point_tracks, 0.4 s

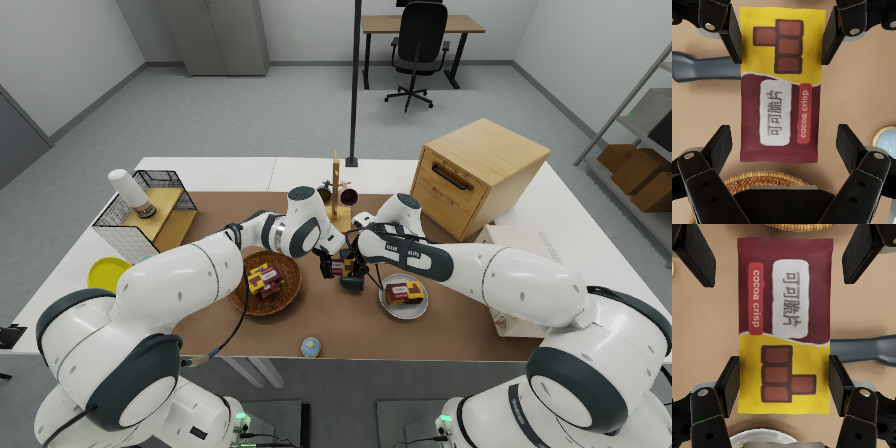R 49 148 935, -40 61 68, -2 -75 66, 66. L -18 145 926, 20 65 73, 4 74 -67, 87. Camera 964, -1 -65 -76
0: (367.0, 247.7, 0.853)
1: (351.0, 277.8, 0.907)
2: (349.6, 256.4, 0.963)
10: (322.5, 245.5, 0.838)
11: (331.2, 280.2, 0.889)
12: (330.3, 253.7, 0.962)

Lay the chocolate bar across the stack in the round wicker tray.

0: (367.4, 248.1, 0.851)
1: (350.9, 273.0, 0.918)
2: (350.2, 261.5, 0.948)
10: (322.9, 247.3, 0.843)
11: (332.3, 281.5, 0.895)
12: (331.7, 254.8, 0.967)
